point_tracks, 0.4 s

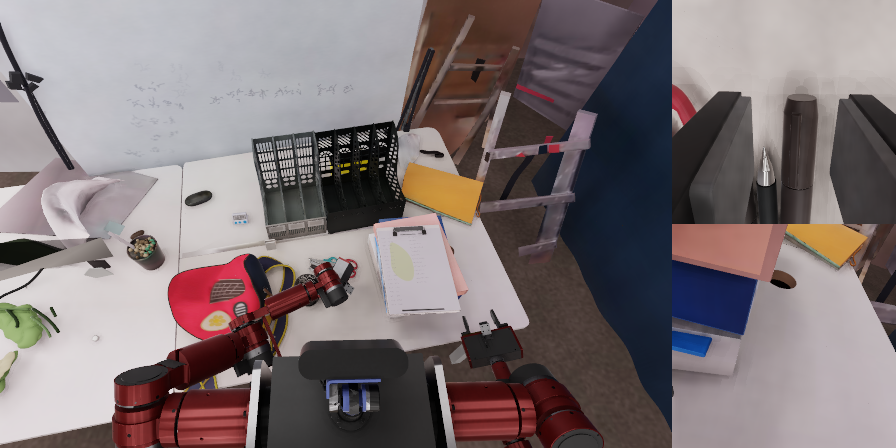R 453 300 1178, -3 -60 80, 95 -27 -17, 78. L 26 231 1353, 23 35 91, -48 85 -20, 25. Camera 1311, 1 -54 -84
0: (493.0, 351.7, 1.082)
1: (463.6, 322.2, 1.186)
2: (494.8, 315.1, 1.170)
10: (335.4, 280.7, 1.244)
11: (340.2, 293.0, 1.348)
12: (346.1, 282.1, 1.357)

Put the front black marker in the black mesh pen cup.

10: (335.5, 281.0, 1.246)
11: (340.2, 293.4, 1.350)
12: (346.1, 282.5, 1.359)
